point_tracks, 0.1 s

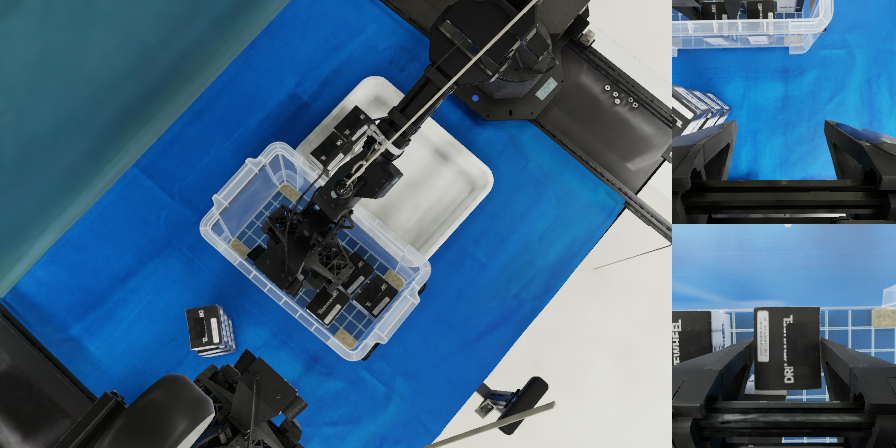R -69 78 1185, -32 53 79, -75 -65 13, 47. L -88 220 936, 33 -19 93, 75 65 -13, 69. Camera 1230, 0 -20 -98
0: (315.6, 233.7, 1.090)
1: (308.7, 285.5, 1.180)
2: (278.1, 258.1, 1.189)
10: (223.7, 438.6, 0.825)
11: (293.5, 419.3, 0.930)
12: (242.1, 372.1, 0.942)

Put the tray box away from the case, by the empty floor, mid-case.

0: (315.5, 233.5, 1.092)
1: (307.8, 283.8, 1.183)
2: (279.7, 258.6, 1.191)
10: (223.7, 438.7, 0.825)
11: (293.6, 419.6, 0.930)
12: (242.0, 372.1, 0.942)
